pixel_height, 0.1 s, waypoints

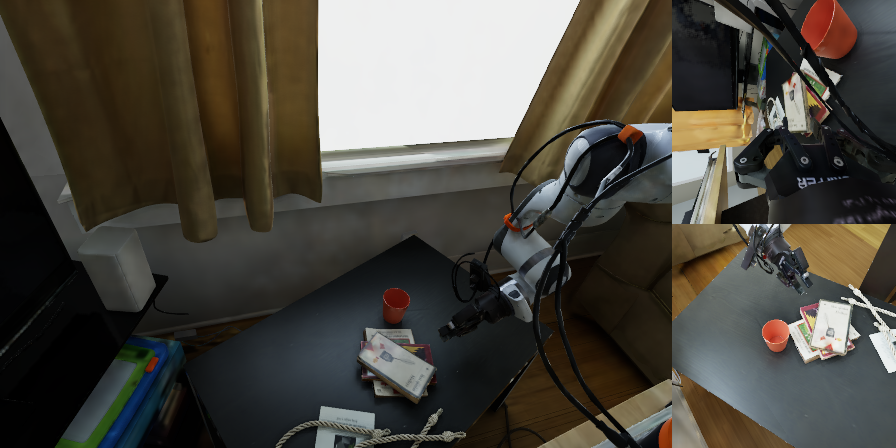R 322 768 550, -84 43 -32, 34 89 30, 44. Camera 872, 4 62 79, 100 -6 0

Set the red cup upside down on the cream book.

R443329113520505503510
